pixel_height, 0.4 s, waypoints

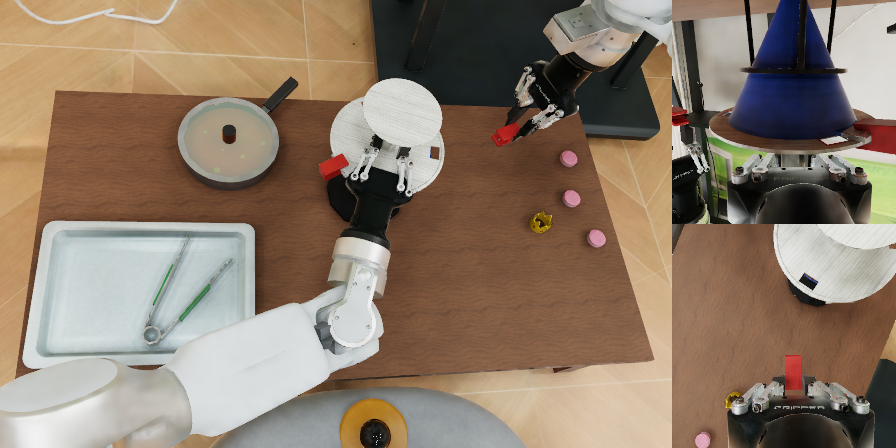R 393 667 483, -9 100 -5, -46 0 89, 20. L 203 645 460, 24 -15 96, -97 0 24, 27. Camera 1068, 16 90 41, 98 -18 0

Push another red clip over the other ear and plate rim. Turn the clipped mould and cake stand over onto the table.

R472114388499497499488 L396125423500500500484
